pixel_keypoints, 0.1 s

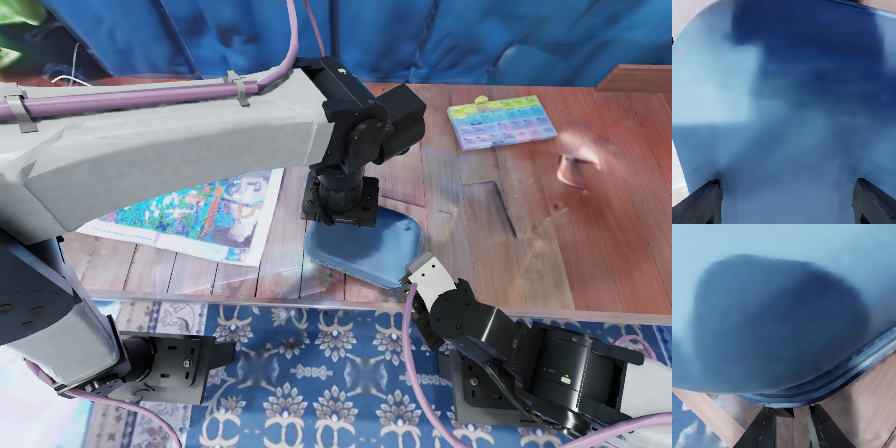R 139 122 486, -34 -18 92, 79 -58 18, 14. L 8 -10 465, 2 37 93, 99 13 -8, 57. Camera 529, -2 -37 -93

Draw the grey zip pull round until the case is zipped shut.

R631649497570605495582590495 L504445536527502528481491527
